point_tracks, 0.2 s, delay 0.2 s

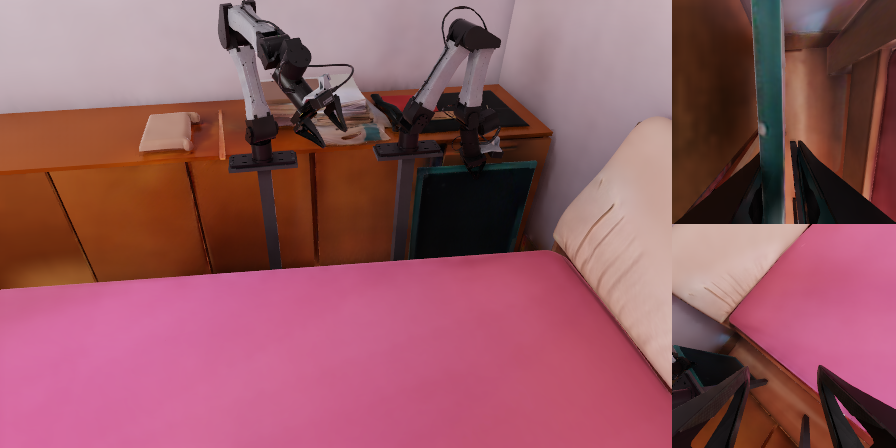R -9 -212 1110, 63 78 7, -70 60 -40, 70. L 488 -176 1645, 30 74 60, 11 60 -79, 27. Camera 926, -1 -80 -61
0: (300.3, 93.9, 1.102)
1: (345.5, 124.5, 1.128)
2: (318.7, 144.3, 1.092)
10: (470.7, 145.0, 1.573)
11: (477.3, 177.3, 1.627)
12: (472.7, 170.3, 1.664)

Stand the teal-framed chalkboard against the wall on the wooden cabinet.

0: (300.3, 93.8, 1.102)
1: (345.5, 124.4, 1.128)
2: (318.7, 144.3, 1.092)
10: (471.6, 144.9, 1.574)
11: (478.6, 177.1, 1.626)
12: (474.2, 170.5, 1.663)
